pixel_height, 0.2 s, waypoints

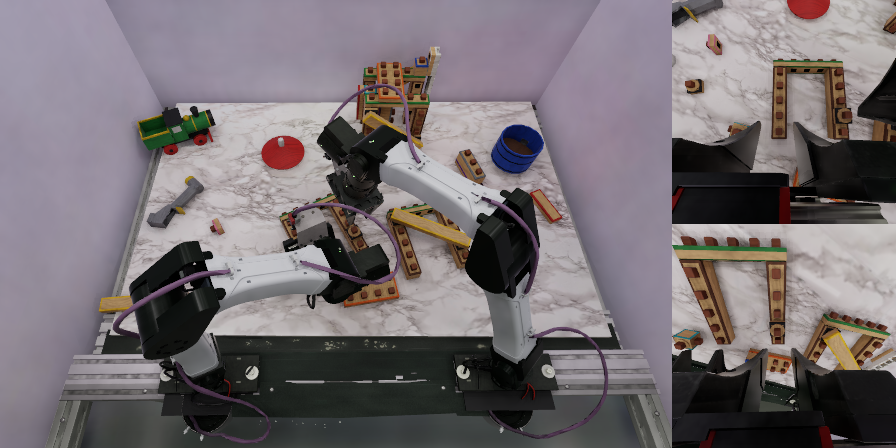R 49 729 426, -12 96 24, 89 0 46, 37. L -58 750 342, -38 52 76, 89 0 45, 50. Camera 848, 0 88 48, 100 0 0

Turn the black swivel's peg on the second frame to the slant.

R358216114499500498499 L308252097502499502501
